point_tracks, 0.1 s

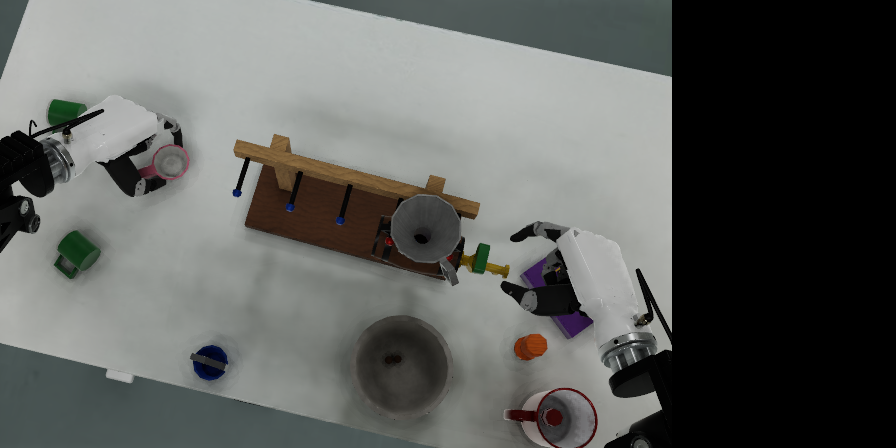R 195 46 872, -90 -14 41, 23 -96 18, 46, tips -57 128 164, -65 192 181, -59 123 127, -78 125 114, -99 131 105. L -221 -79 1026, 52 41 75, 38 -90 22, 46, tips 5 111 197, 5 189 200, 20 129 150, 41 136 144, 62 141 138. Camera 1002, 0 -24 -97
0: (624.4, 283.7, 0.822)
1: (505.3, 294.0, 0.866)
2: (516.6, 237.0, 0.878)
3: (-0.057, 0.128, 0.164)
4: (-0.065, 0.192, 0.181)
5: (-0.059, 0.123, 0.127)
6: (-0.078, 0.125, 0.114)
7: (-0.099, 0.131, 0.105)
10: (99.4, 116.7, 0.936)
11: (178.1, 141.7, 1.033)
12: (156.6, 185.7, 1.019)
13: (0.005, 0.111, 0.197)
14: (0.005, 0.189, 0.200)
15: (0.020, 0.129, 0.150)
16: (0.041, 0.136, 0.144)
17: (0.062, 0.141, 0.138)

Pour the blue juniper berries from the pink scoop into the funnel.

0: (624.2, 283.9, 0.822)
1: (504.6, 296.7, 0.865)
2: (516.9, 234.7, 0.878)
4: (-0.065, 0.191, 0.181)
10: (102.4, 121.5, 0.947)
11: (173.0, 160.9, 1.039)
12: (166.5, 174.2, 1.035)
